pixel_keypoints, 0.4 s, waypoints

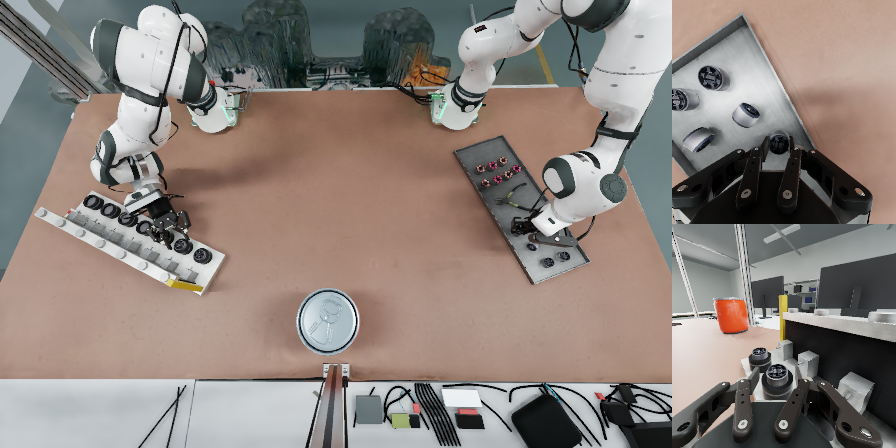R -556 67 918, 51 85 -10, -85 49 -16, 62. L 670 25 952, 2 33 94, -99 -15 7, 36. Camera 943, -2 -33 -94

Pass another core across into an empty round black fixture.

R323480464349517466329532467 L708490482682507483687509485
